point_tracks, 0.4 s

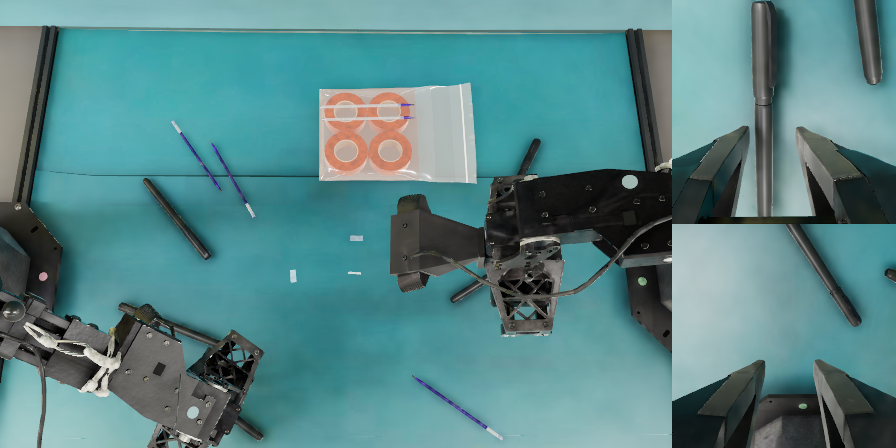R 192 51 667, 19 28 94, 0 -96 29, 26. L -152 207 749, -15 20 97, 56 -79 25, 25. Camera 801, 0 -30 -95
0: (525.9, 243.2, 0.554)
1: (516.3, 292.6, 0.660)
2: (512.8, 250.8, 0.674)
10: (204.9, 404.0, 0.632)
11: (221.6, 379.9, 0.754)
12: (198.8, 411.8, 0.743)

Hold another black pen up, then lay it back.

0: (525.5, 243.3, 0.554)
1: (516.2, 292.8, 0.660)
2: (512.7, 250.7, 0.674)
10: (205.9, 408.8, 0.626)
11: (225.1, 384.0, 0.749)
12: (200.8, 417.1, 0.737)
